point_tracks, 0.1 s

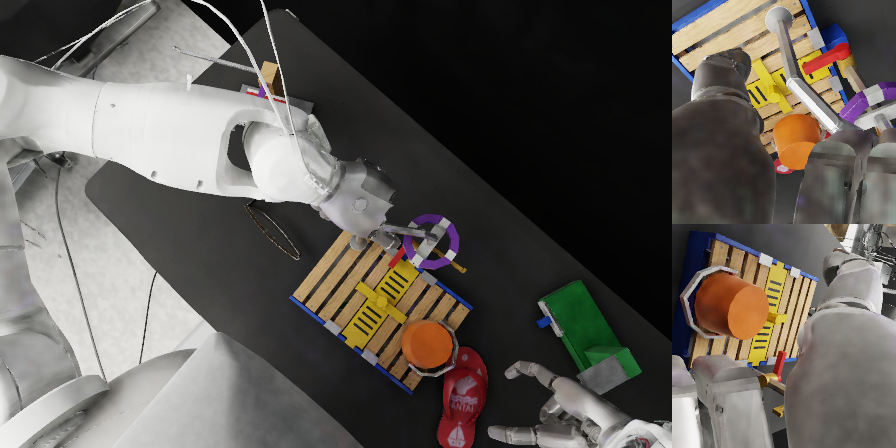R 247 269 716, -70 35 63, -46 46 -76, 94, tips -57 -47 198, -57 -158 195, -19 -80 96, 0 -82 92, 20 -87 81. L 39 -10 761, 11 1 99, 95 30 -11, 81, tips -54 57 200, -55 150 199, -17 78 100, 1 80 93, 21 83 84. Camera 998, 0 -21 -98
0: (594.3, 401.8, 0.640)
1: (516.0, 384.3, 0.759)
2: (500.2, 443.9, 0.672)
3: (-0.057, -0.047, 0.198)
4: (-0.057, -0.158, 0.195)
5: (-0.019, -0.080, 0.096)
6: (0.000, -0.082, 0.092)
7: (0.020, -0.087, 0.081)
10: (356.1, 215.5, 0.642)
11: (393.5, 227.4, 0.756)
12: (330.2, 207.7, 0.766)
13: (-0.054, 0.057, 0.200)
14: (-0.055, 0.150, 0.199)
15: (-0.017, 0.078, 0.100)
16: (0.001, 0.080, 0.093)
17: (0.021, 0.083, 0.084)

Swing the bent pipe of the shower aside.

0: (594.3, 401.8, 0.640)
1: (516.1, 384.4, 0.759)
2: (500.3, 444.0, 0.673)
10: (349.7, 204.3, 0.650)
11: (393.2, 218.3, 0.759)
12: (329.3, 199.5, 0.777)
